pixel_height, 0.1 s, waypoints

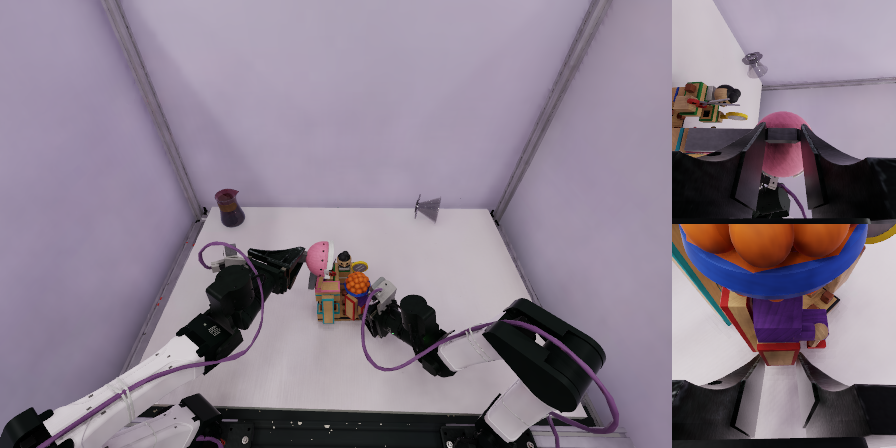R 76 763 413, -67 32 67, 70 -2 71, 31. L -91 544 437, 32 7 95, 15 -99 2, 34. Camera 825, 0 71 70, 100 1 0

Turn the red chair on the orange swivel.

R368321042490467497469 L298255281501501500466
